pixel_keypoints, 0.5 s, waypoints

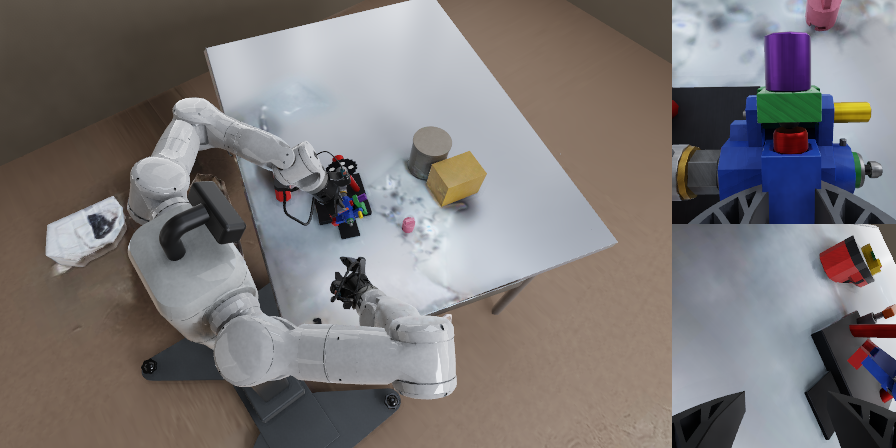R 21 123 1214, -39 -40 83, 27 -91 -31, 45. L 18 -52 1259, 44 35 83, 23 84 -49, 25. Camera 1199, 0 -51 -86

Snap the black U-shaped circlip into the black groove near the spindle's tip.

R511605475495627471494587498 L487447500507478505505469495
